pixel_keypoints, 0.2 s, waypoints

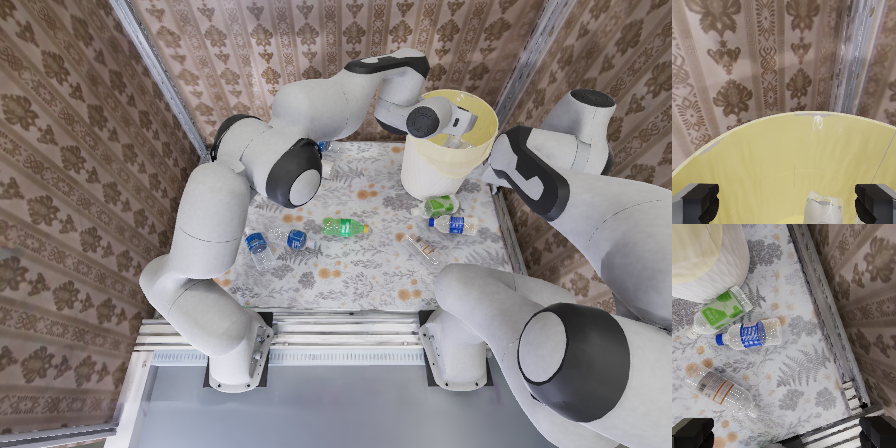R 452 -73 768, 4 51 86, 94 27 -20, 78. L 319 -340 907, 45 -40 80, 86 43 -27, 77. Camera 952, -3 -49 -87

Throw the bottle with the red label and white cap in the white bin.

R704408500658449500699464500 L598336499624338497590321500
